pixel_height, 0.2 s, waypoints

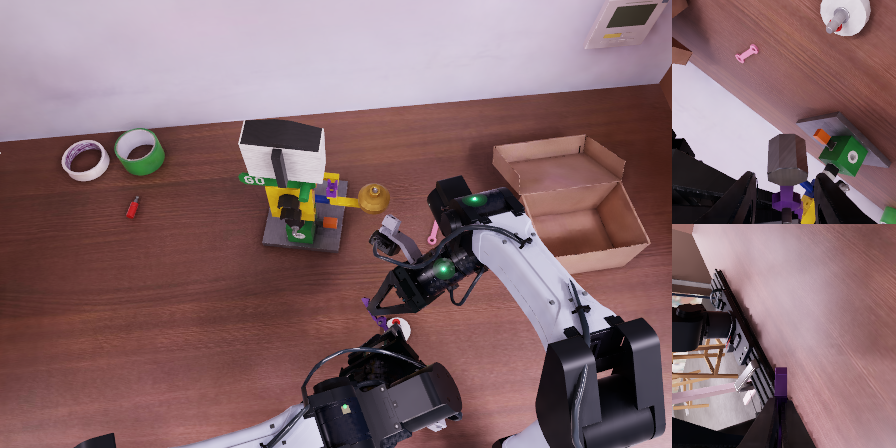R 45 735 247, -76 58 -29, 41 78 48, 4. L 61 743 206, 18 63 75, -77 57 -30, 28. Camera 919, -2 88 47, 100 2 0

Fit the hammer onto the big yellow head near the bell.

R377308184500500500496 L388337177500500500472
